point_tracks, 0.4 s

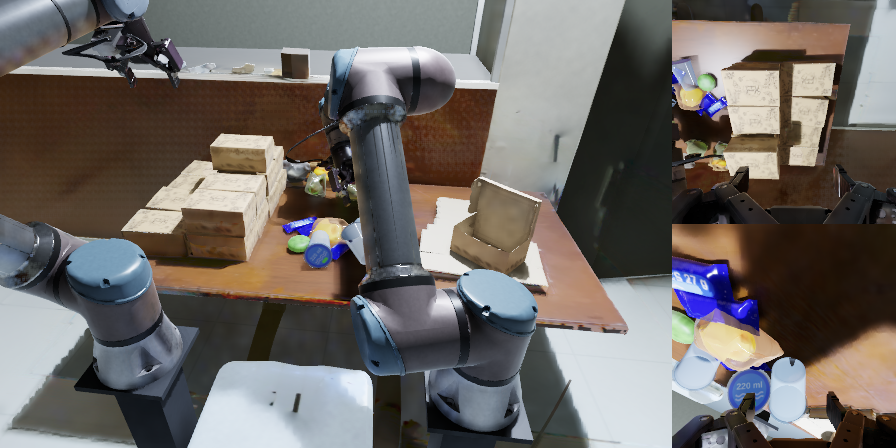R 64 -56 1154, 26 94 -24, 80 -7 59, 75. L -382 -295 897, 6 51 86, -99 -5 9, 88. Camera 643, 0 -85 -53
0: (347.9, 163.9, 1.183)
1: (345.8, 204.1, 1.125)
2: (372.5, 202.9, 1.182)
10: (128.9, 34.6, 0.794)
11: (131.9, 84.6, 0.902)
12: (180.3, 85.4, 0.892)

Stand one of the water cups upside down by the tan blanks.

0: (350.3, 173.9, 1.177)
1: (348.2, 214.8, 1.119)
2: (375.2, 213.0, 1.176)
10: (129.0, 34.6, 0.794)
11: (131.9, 84.6, 0.902)
12: (180.3, 85.4, 0.892)
